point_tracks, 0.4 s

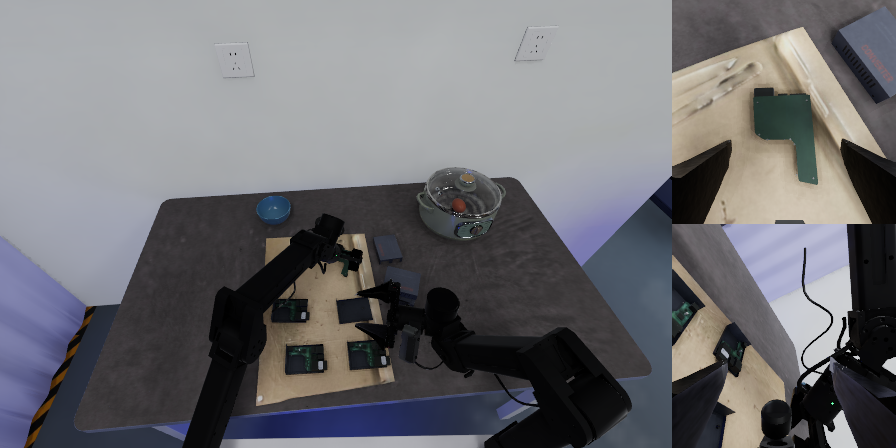R 58 201 742, -97 -11 23, 3 -94 -34, 85. L 10 99 957, 28 19 94, 92 23 -32, 87. Camera 837, -1 -67 -74
0: (413.3, 319.4, 0.715)
1: (359.6, 328.5, 0.760)
2: (362.2, 290.7, 0.724)
10: (327.1, 252.4, 0.844)
11: (355.9, 261.4, 0.940)
12: (323.0, 252.2, 0.974)

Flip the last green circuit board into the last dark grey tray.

0: (409.7, 315.0, 0.722)
1: (354.7, 321.7, 0.759)
2: (360.8, 286.3, 0.711)
10: (327.2, 251.2, 0.847)
11: (355.5, 260.1, 0.944)
12: (322.4, 251.5, 0.977)
